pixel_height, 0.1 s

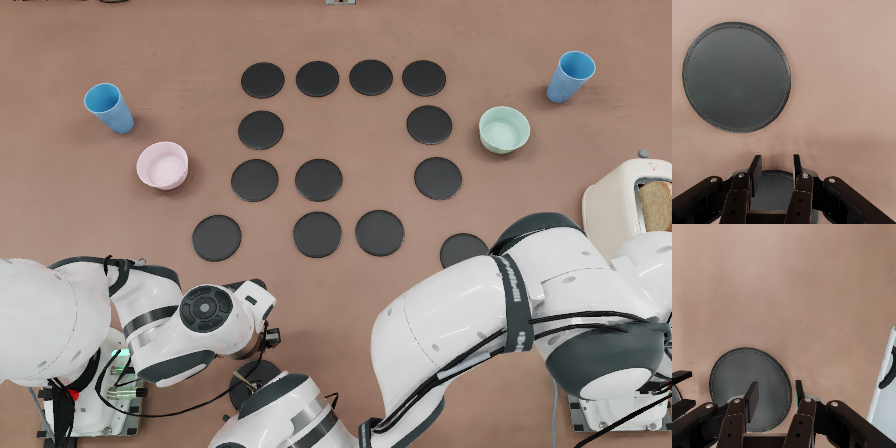R -152 998 -7, -3 98 18, 19 18 -96, 42. L -186 1005 111, 2 100 -4, 98 -1 19, 36. Camera 1032, -1 93 36, 100 2 0

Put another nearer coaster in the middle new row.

R264411030501501501501 L253349028500500500501
